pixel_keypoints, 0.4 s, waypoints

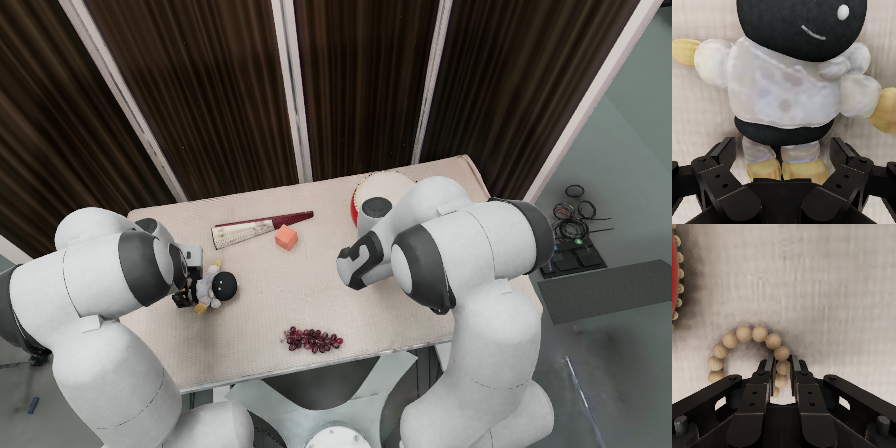R 102 141 1202, 3 55 83, 17 82 -55, 13. L -426 190 1189, 2 55 84, 17 82 -54, 85. Camera 1106, -2 -55 -83

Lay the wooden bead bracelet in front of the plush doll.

R538535474531562472533571478 L330556459348601470349571454
